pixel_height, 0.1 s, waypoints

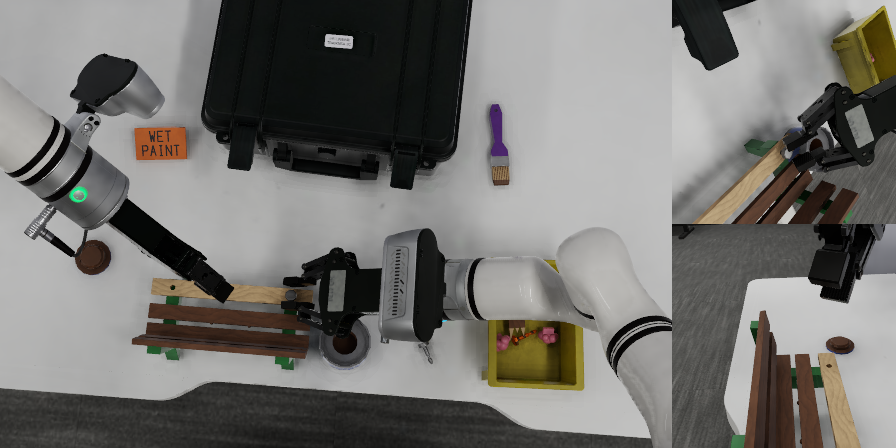R -41 899 139, -83 56 7, 8 0 100, 21. L -118 797 133, 57 72 -39, 60 -69 -40, 22. Camera 975, 0 97 23, 100 0 0

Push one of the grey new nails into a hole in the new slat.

R300292088501500498500 L211283177500501500499
